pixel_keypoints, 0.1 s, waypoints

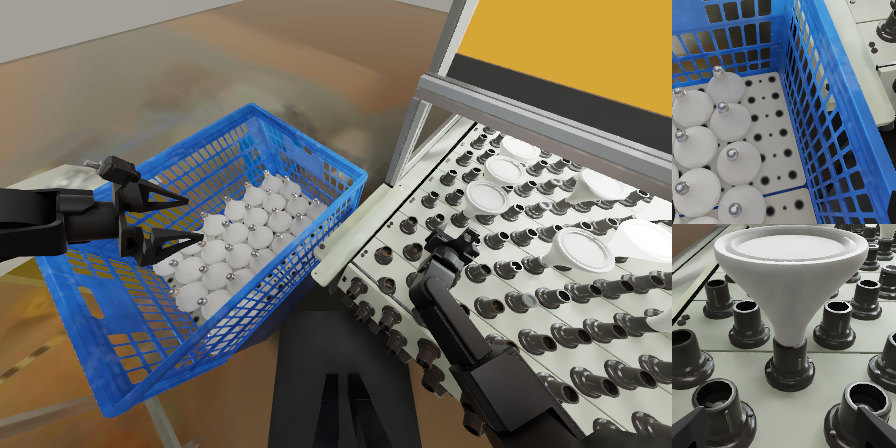R 348 29 542, 64 -56 53, 76 57 -31, 70. L -284 -10 360, 60 -5 80, 59 70 -40, 99. Base. Camera 587, 0 -49 -87

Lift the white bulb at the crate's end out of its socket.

R615532590612483578643510576 L249496499362526502344462500 B500500500
